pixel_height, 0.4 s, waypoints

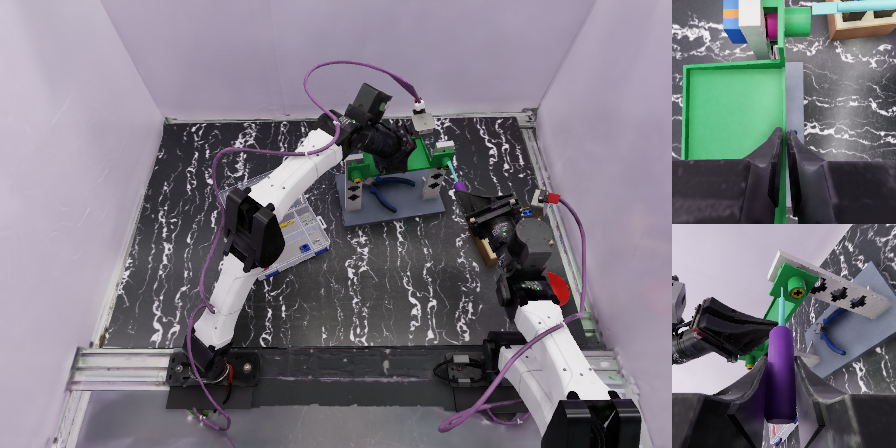R 252 720 491, -19 7 98, 44 90 2, 22. L 141 747 598, 78 61 15, 16 3 -99, 3. Camera 939, -2 86 51, 100 2 0

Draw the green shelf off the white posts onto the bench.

R462201204494501500478 L405166194501500500497
